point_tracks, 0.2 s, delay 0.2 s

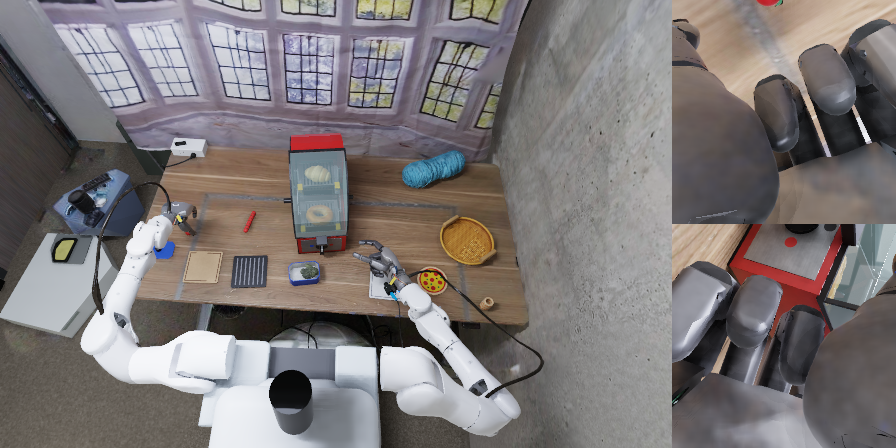R 78 97 1351, -96 -15 23, -26 38 -89, 76, tips -54 -123 237, -54 -215 238, -15 -137 142, 7 -135 145, 23 -142 130. L -533 5 1451, -5 49 87, -22 -86 47, 59, tips -42 131 233, -43 204 234, -12 139 145, 10 140 147, 28 145 133. Camera 1350, 2 -52 -86
0: (393.1, 257.8, 1.324)
1: (361.4, 246.1, 1.394)
2: (355.5, 258.4, 1.309)
3: (-0.054, -0.123, 0.237)
4: (-0.054, -0.215, 0.238)
5: (-0.015, -0.137, 0.142)
6: (0.007, -0.135, 0.145)
7: (0.023, -0.142, 0.130)
10: (183.1, 208.3, 1.347)
11: (192.0, 216.3, 1.470)
12: (193.0, 234.6, 1.433)
13: (-0.042, 0.131, 0.233)
14: (-0.043, 0.204, 0.234)
15: (-0.012, 0.139, 0.145)
16: (0.010, 0.140, 0.147)
17: (0.028, 0.145, 0.133)

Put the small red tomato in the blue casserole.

0: (391.8, 262.0, 1.316)
1: (359.3, 252.0, 1.383)
2: (354.1, 263.4, 1.302)
3: (-0.053, -0.125, 0.238)
4: (-0.052, -0.212, 0.238)
10: (177.3, 206.3, 1.360)
11: (185.8, 215.2, 1.482)
12: (189.1, 232.3, 1.446)
